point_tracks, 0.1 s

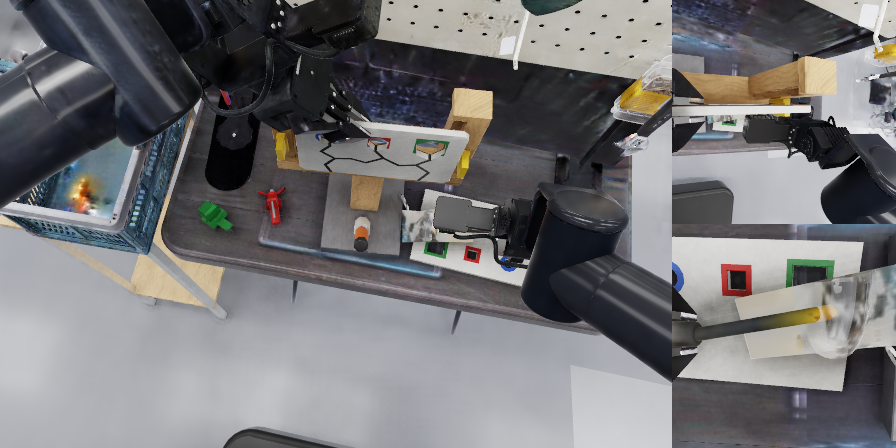R 265 13 859, 7 4 100, 17 -99 3, 19. L 20 -105 602, 63 32 71, -11 94 -32, 8. Camera 857, 0 -33 -94
0: (528.8, 230.1, 0.739)
1: (505.3, 244.9, 0.858)
2: (509.3, 220.0, 0.859)
10: (275.8, 70.7, 0.517)
11: (352.7, 138.9, 0.597)
12: (355.3, 116.0, 0.607)

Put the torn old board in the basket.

0: (539.7, 237.4, 0.709)
1: (508.3, 243.2, 0.829)
2: (511.5, 225.1, 0.829)
10: (253.3, 102.9, 0.510)
11: (335.5, 160.6, 0.593)
12: (336.9, 143.7, 0.599)
